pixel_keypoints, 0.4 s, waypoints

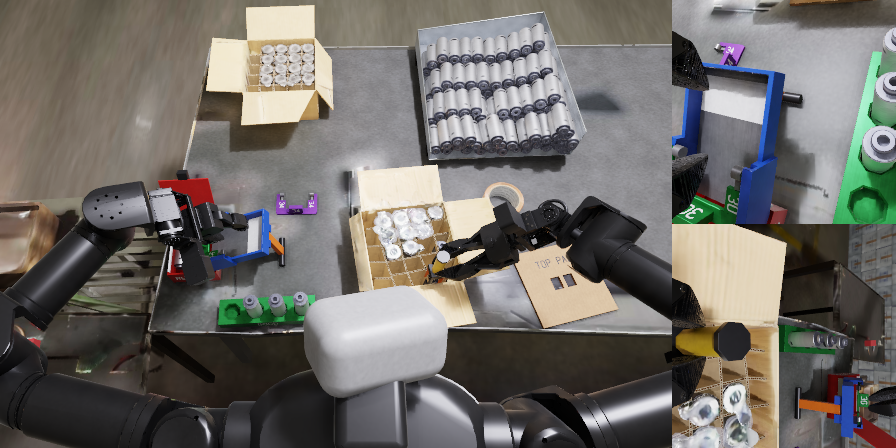R 222 93 1052, -78 38 50, -13 -88 46, 22. L -235 20 1113, 28 16 95, -91 37 21, 54. Camera 1153, -1 -46 -89

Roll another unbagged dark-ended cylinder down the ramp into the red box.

R653542516602577519601564510 L398470480411524463438487481
